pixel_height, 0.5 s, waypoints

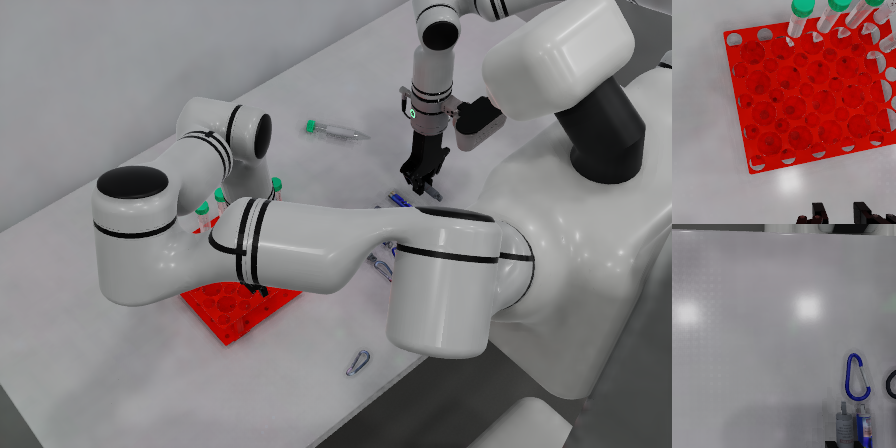R 140 1076 896, 0 100 -5, -74 -3 -68, 12. L -85 980 646, 7 99 8, 85 -10 51, 27. Camera 1118, 0 80 60, 100 0 0

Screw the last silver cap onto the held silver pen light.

R421190014504498500488 L252294137491474507501
